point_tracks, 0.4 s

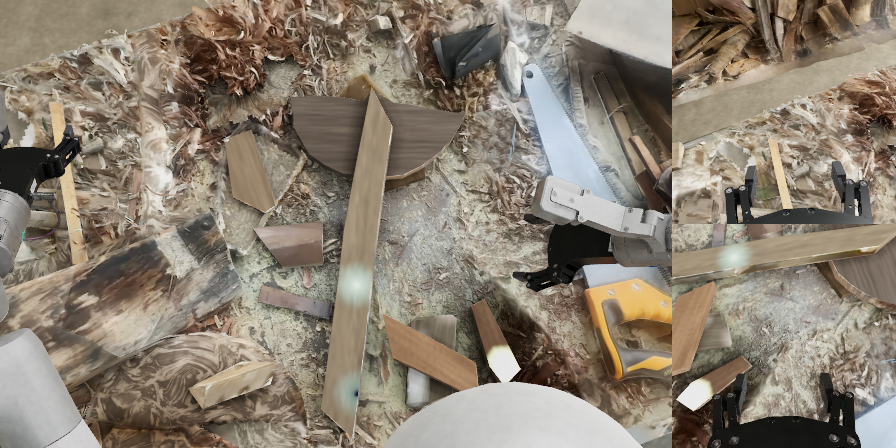R 248 30 1043, -60 7 80, 23 -94 26, 70. L -364 -105 998, -3 -65 76, 100 0 4, 71. Camera 1162, 0 -26 -97
0: (613.6, 242.5, 0.947)
1: (525.2, 281.2, 1.032)
2: (537.6, 214.3, 1.055)
10: (8.6, 199.4, 0.907)
11: (73.4, 137.3, 1.000)
12: (-2.4, 136.9, 0.996)

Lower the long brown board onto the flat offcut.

0: (633.0, 222.7, 0.945)
1: (543.7, 265.1, 1.029)
2: (553.8, 197.2, 1.052)
